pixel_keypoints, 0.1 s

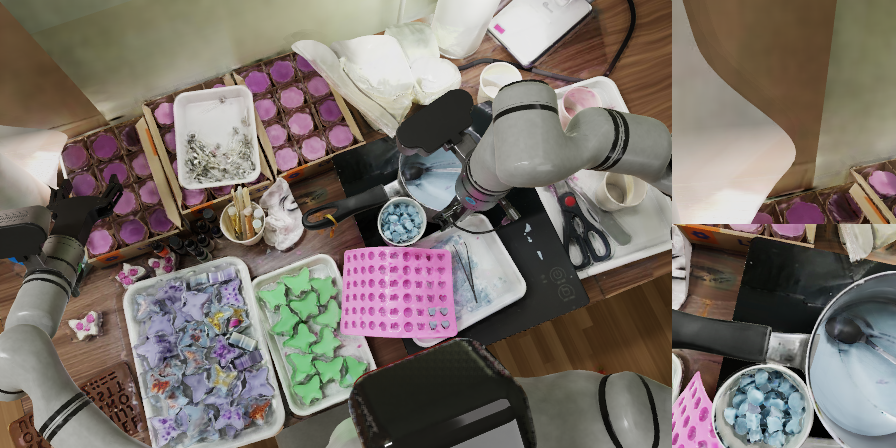R 172 -10 857, 0 23 97, 83 -54 13, 9. L -375 -58 911, -6 -66 75, 100 -9 0, 66. Camera 1008, 0 -24 -97

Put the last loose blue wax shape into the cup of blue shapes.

R595444497578488498587474497 L234523500285440500227447500
